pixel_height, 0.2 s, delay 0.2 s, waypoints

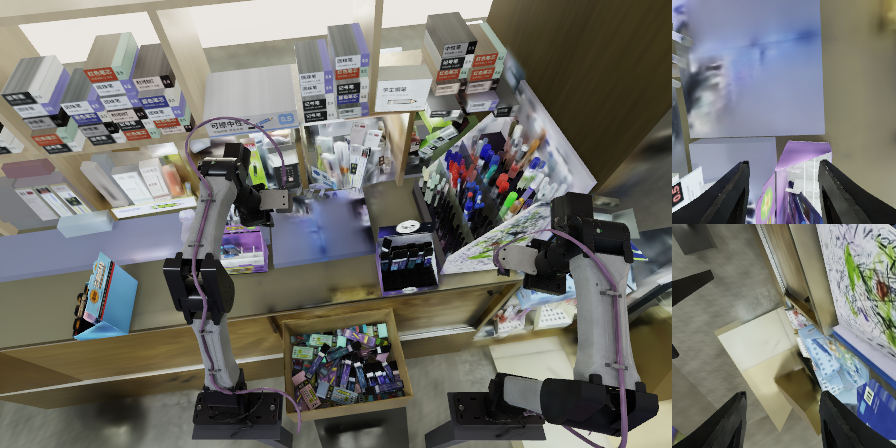R 396 733 354, 4 98 21, 25 -21 95, 40. L -199 793 566, 31 93 19, 9 17 -98, 39. Camera 1016, -2 83 56, 100 3 0

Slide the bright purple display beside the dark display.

R530277283500500500499 L242218215495499524501
